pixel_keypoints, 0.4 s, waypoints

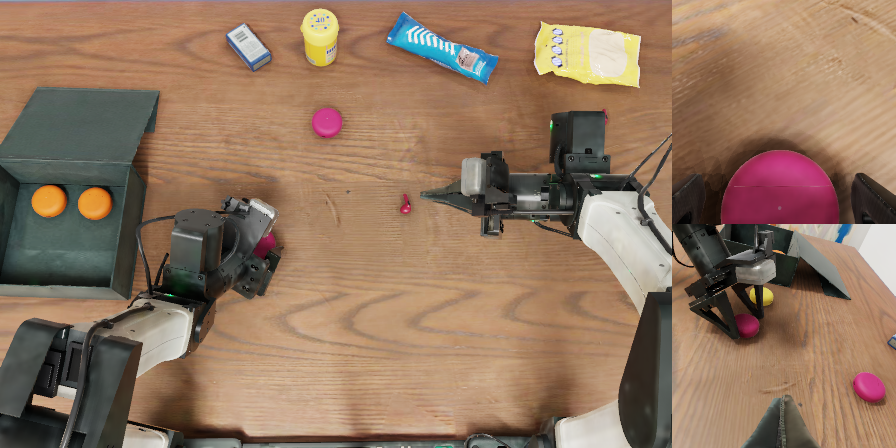R 121 -37 797, -95 -4 32, 7 -99 9, 0. L -115 24 927, 37 -34 87, 85 50 -16, 68. Camera 906, 1 -33 -94

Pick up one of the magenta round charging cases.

R693460500594468500595445500 L380586512447562511397516513
